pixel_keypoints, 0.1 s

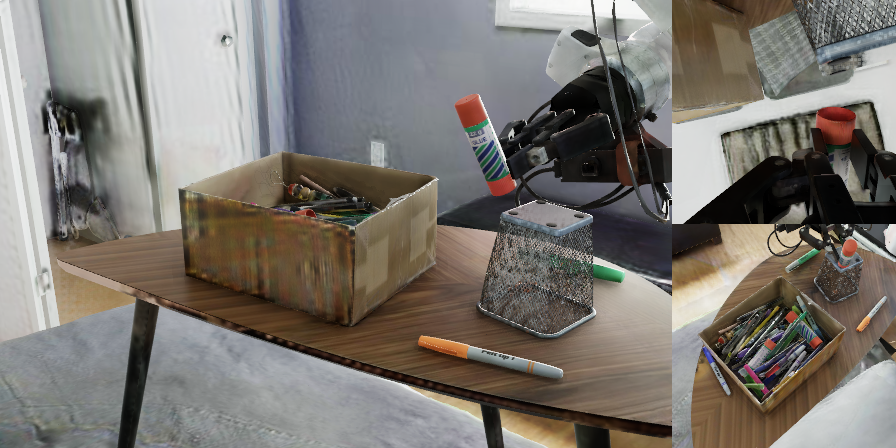R 172 -59 805, -75 48 -46, 54 5 -84, 23. Camera 381, 0 -94 -35

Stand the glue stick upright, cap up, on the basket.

R772339514698376483714380509
